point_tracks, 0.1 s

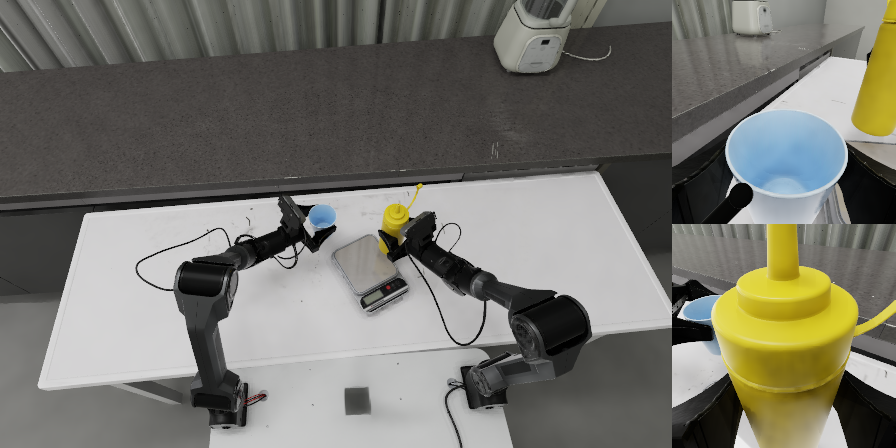R 143 7 990, -58 -48 66, 79 -54 30, 61. L -33 -13 1044, 81 -37 46, 56 72 -41, 72. Camera 1018, -1 -51 -86
0: (427.3, 251.9, 0.911)
1: (380.4, 235.5, 0.978)
2: (404.4, 218.1, 1.002)
10: (284.2, 236.3, 0.989)
11: (333.1, 231.6, 1.025)
12: (314.1, 206.9, 1.063)

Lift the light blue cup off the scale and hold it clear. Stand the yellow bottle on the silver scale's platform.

0: (417.6, 255.8, 0.906)
1: (369.4, 242.7, 0.967)
2: (388.4, 224.8, 0.993)
10: (273.0, 234.1, 0.994)
11: (319.9, 224.9, 1.036)
12: (301.7, 204.7, 1.069)
